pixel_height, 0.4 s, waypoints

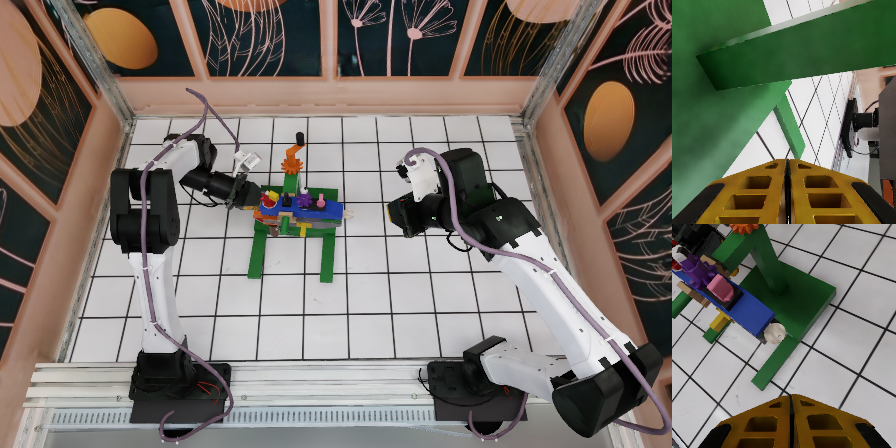R 113 700 433, -57 67 48, 78 25 57, 0. L -156 865 545, 89 43 -15, 36 -87 -33, 0. Camera 967, 1 87 49, 100 -1 0

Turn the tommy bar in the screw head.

R394207268501500500500 L268208096499498499500
